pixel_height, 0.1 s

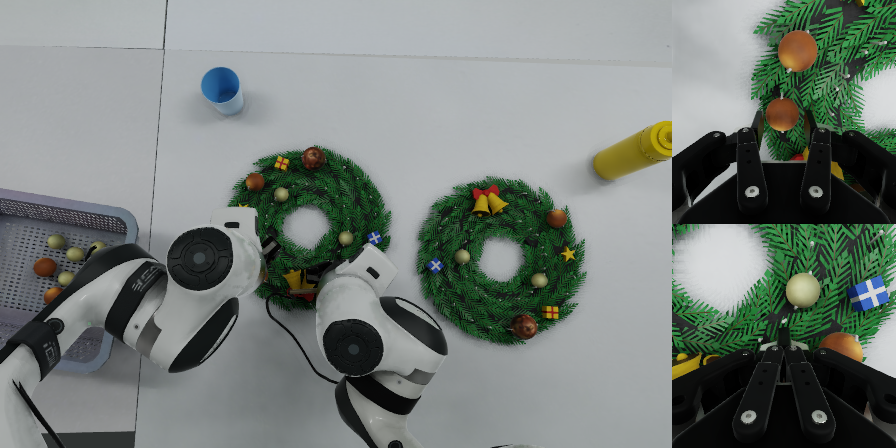R 16 834 51, -4 94 35, 100 2 6, 0. L -138 804 28, 0 100 -1, 70 0 71, 42. Camera 867, 1 99 15, 100 -1 0

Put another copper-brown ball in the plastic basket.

R343263018499501498501 L258275043501498501499
